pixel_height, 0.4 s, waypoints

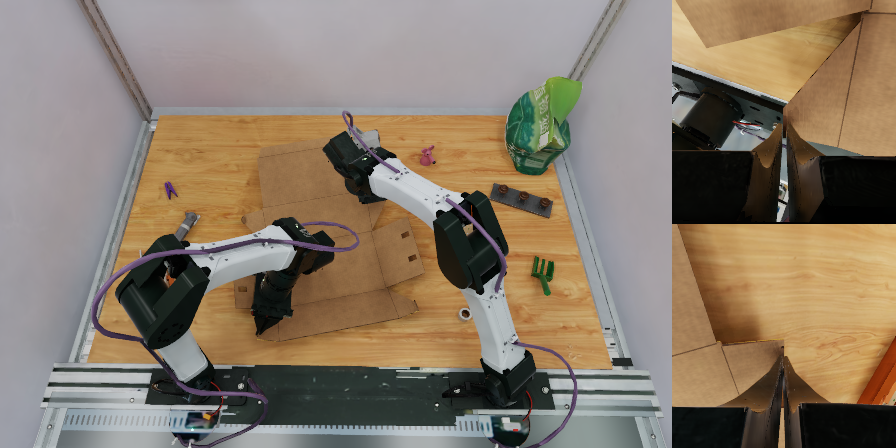R 100 887 595, 30 76 57, 94 -35 -2, 2. L -167 891 272, -39 91 -16, 92 39 -5, 2. Camera 956, -1 87 50, 100 1 0

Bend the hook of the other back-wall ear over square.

R386194070501503495498 L262327064500500498498
